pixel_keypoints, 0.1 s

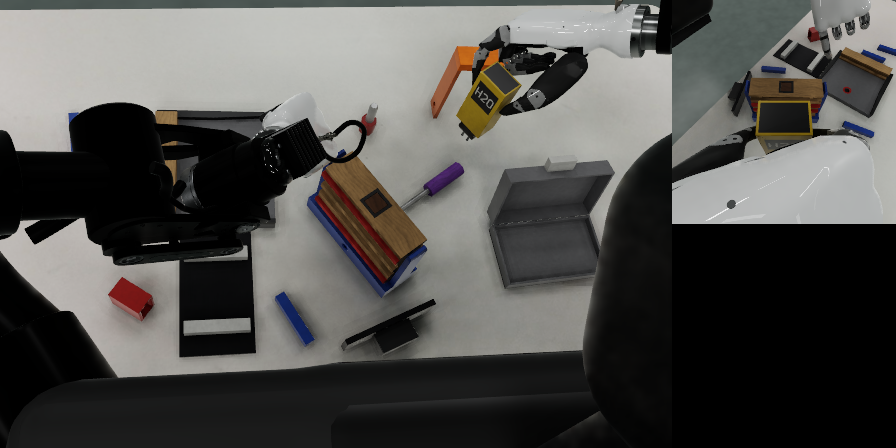R 179 -147 790, -67 66 32, -63 -75 22, 39, tips -36 115 223, -30 170 204, -40 120 159, -60 125 150, -80 130 142. L -62 -57 812, -21 39 89, 67 -61 43, 52, tips 36 111 225, 29 178 207, 41 123 159, 61 128 151, 82 134 144. Camera 879, 14 -40 -91

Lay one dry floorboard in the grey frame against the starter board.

R734193500659319505647301495t500500500i500500500l500500500 L520360519514409518468458515t500501500i500499500
